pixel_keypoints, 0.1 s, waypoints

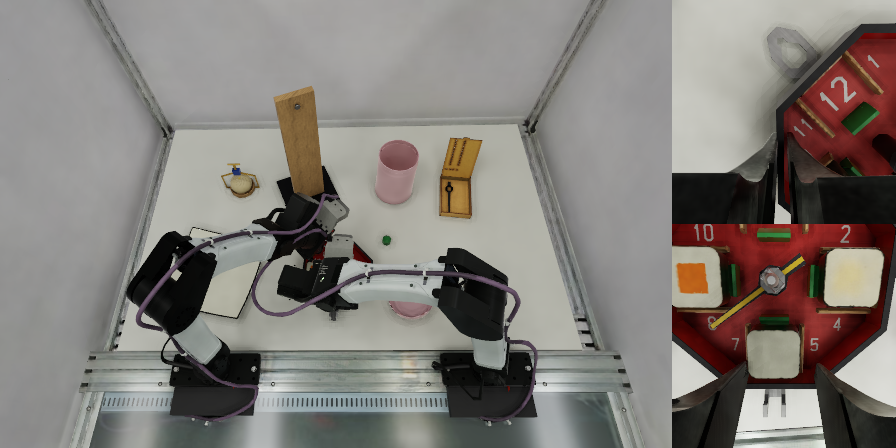R 2 163 939, 9 -5 99, 99 6 -9, 51. L -45 60 1026, 47 7 88, 64 66 -39, 6. Camera 970, -3 -49 -87

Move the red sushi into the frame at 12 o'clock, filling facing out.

R494625502482604501515609502 L456534499485538501481531498
